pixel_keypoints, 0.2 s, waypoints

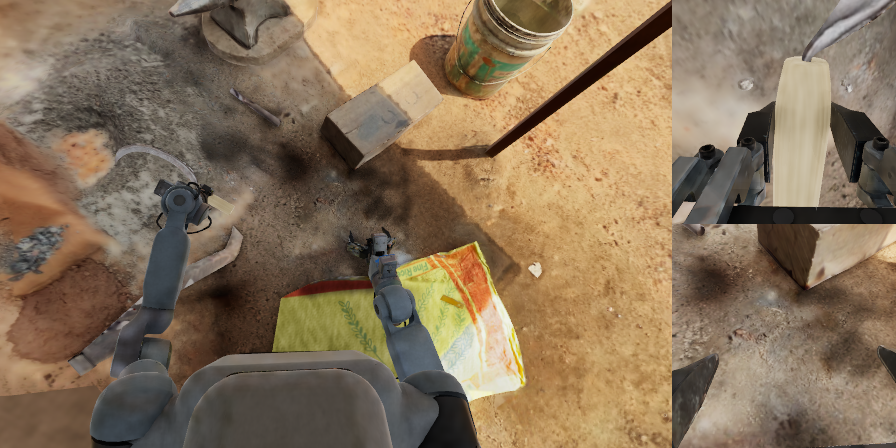R 94 15 1124, -18 -63 75, 98 -11 14, 101. L -415 -86 1165, -13 -13 98, 49 -87 -5, 33. Camera 1320, 10 -25 -96

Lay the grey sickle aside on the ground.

L364451509374444509372452508
